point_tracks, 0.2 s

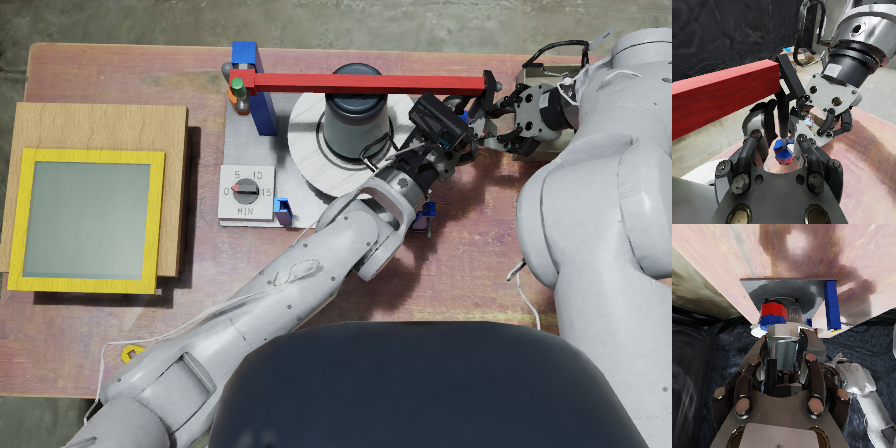R 226 -138 931, -55 11 83, -4 99 -16, 40. L 193 -163 864, 66 -74 13, 75 65 -11, 15. Camera 1067, 0 -17 -98
0: (558.0, 109.5, 0.832)
1: (489.4, 110.9, 0.936)
2: (489.3, 150.4, 0.927)
10: (420.8, 168.1, 0.849)
11: (487.5, 112.5, 0.862)
12: (467.8, 96.4, 0.866)

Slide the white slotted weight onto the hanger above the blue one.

0: (553.2, 106.0, 0.833)
1: (484.9, 121.0, 0.934)
2: (484.9, 134.0, 0.931)
10: (420.7, 168.2, 0.849)
11: (483.3, 109.1, 0.863)
12: (472.0, 99.8, 0.865)
